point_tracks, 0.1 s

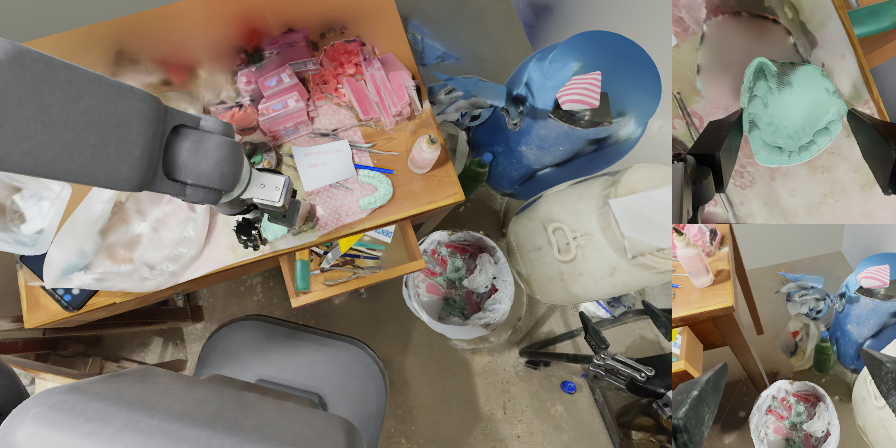R 381 116 591, -14 -65 75, 99 -16 4, 88. L -117 -1 771, 13 24 96, -23 95 -20, 66. Camera 769, 0 -21 -98
0: (677.0, 390.8, 0.501)
1: (575.1, 315.5, 0.589)
2: (650.7, 302.2, 0.593)
10: (248.9, 204.4, 0.656)
11: (264.4, 246.5, 0.762)
12: (277.1, 200.8, 0.780)

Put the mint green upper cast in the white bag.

10: (249.5, 204.0, 0.656)
11: (268.2, 235.0, 0.767)
12: (274.6, 211.1, 0.776)
